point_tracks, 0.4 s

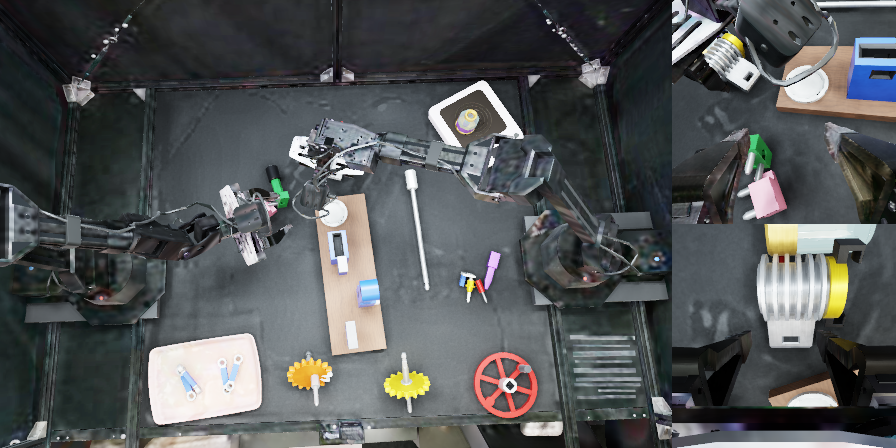R -12 -123 1081, 1 15 99, 97 25 -5, 55. L -111 -21 985, 76 -27 59, 36 93 -4, 55. Camera 1053, 0 -23 -97
0: (329.4, 150.8, 0.962)
1: (313.8, 162.9, 1.083)
2: (347.5, 171.5, 1.079)
10: (225.3, 230.1, 0.914)
11: (286.3, 231.0, 0.983)
12: (272.6, 195.4, 0.986)

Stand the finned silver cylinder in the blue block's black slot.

0: (330.5, 152.6, 0.975)
1: (316.1, 164.7, 1.096)
2: (349.3, 173.2, 1.091)
10: (225.3, 230.2, 0.914)
11: (286.4, 230.9, 0.983)
12: (272.7, 195.4, 0.986)
